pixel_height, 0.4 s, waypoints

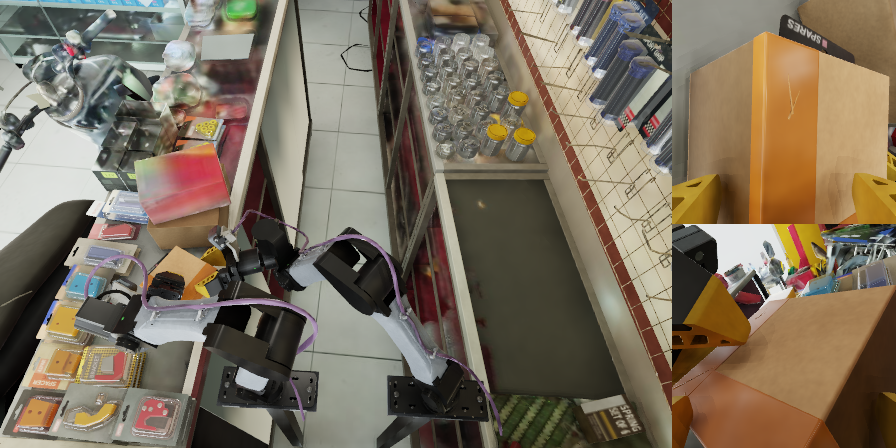R -284 826 409, -97 9 -23, -17 42 89, 87. L -345 819 353, -10 69 72, 35 -65 67, 61. Camera 926, 1 83 55, 100 -2 0

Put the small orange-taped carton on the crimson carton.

R185295107503480503499 L164291124515497499499
